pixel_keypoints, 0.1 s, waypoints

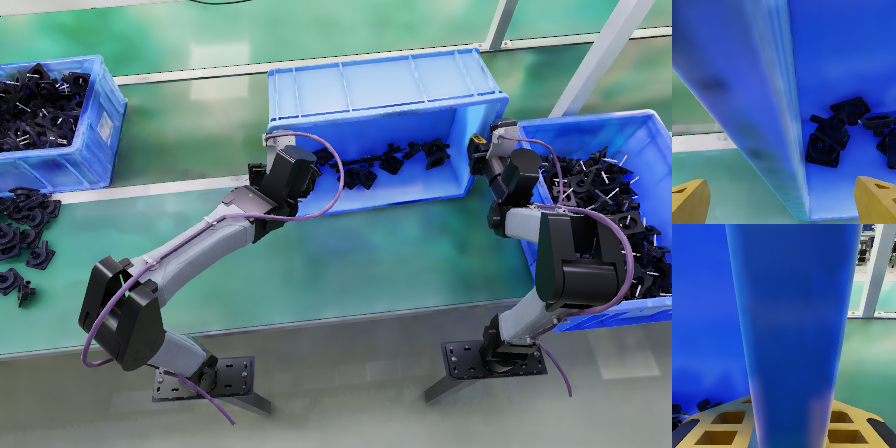R 331 -199 942, -14 -81 57, 99 -14 5, 16. L -118 -119 872, -14 -50 86, 99 -4 13, 70. Camera 938, -2 -48 -88

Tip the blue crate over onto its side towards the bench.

R664443501640383498648381497 L441447464464400459418408466
